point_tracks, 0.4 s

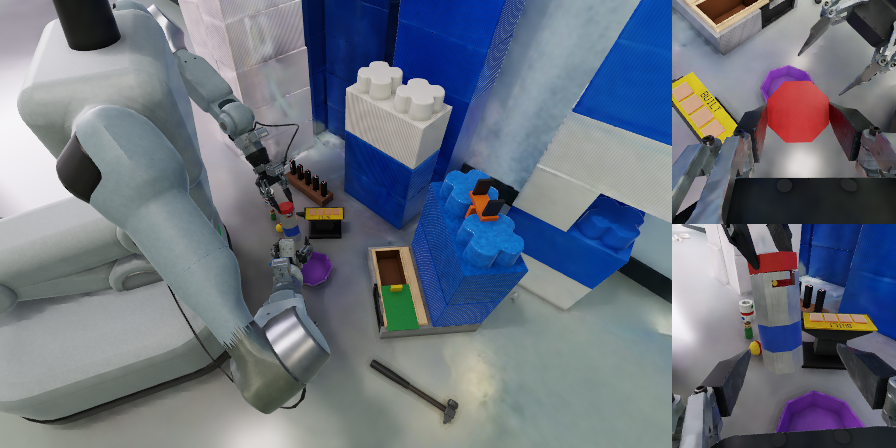R -133 46 1038, -4 -54 84, 99 -11 -3, 78. L -159 -55 1049, 45 86 24, -65 50 -57, 51. Camera 1022, 0 -62 -79
0: (290.3, 263.4, 0.936)
1: (277.7, 240.6, 1.039)
2: (309.0, 237.1, 1.036)
10: (266.3, 172.4, 1.020)
11: (277.1, 211.9, 1.029)
12: (293.6, 201.2, 1.069)

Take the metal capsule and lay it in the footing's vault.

0: (288.6, 262.6, 0.940)
1: (274.4, 240.2, 1.040)
2: (305.9, 235.3, 1.039)
10: (266.3, 172.4, 1.020)
11: (282.1, 208.7, 1.041)
12: (288.8, 204.3, 1.057)
